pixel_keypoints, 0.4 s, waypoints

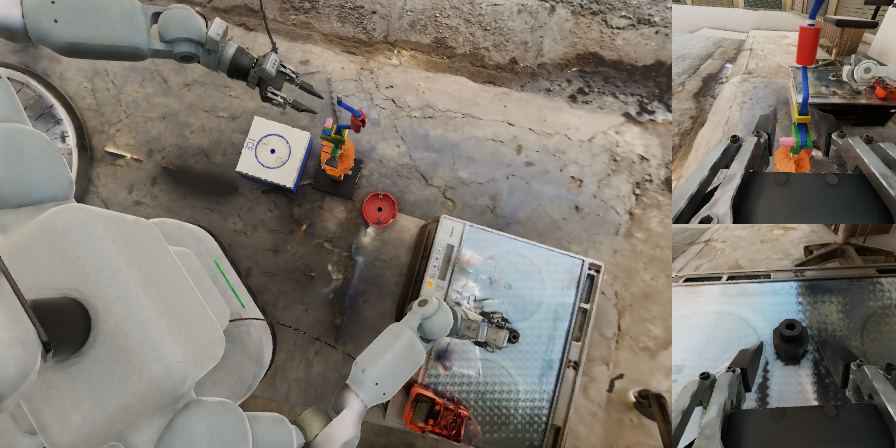R 470 304 1015, 83 28 49, -27 96 -10, 62. L -44 -263 808, 89 39 25, -35 92 -17, 36. Camera 1253, 0 -11 -99

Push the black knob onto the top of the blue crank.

R644656505675646504669685505 L429282500475338500484305500
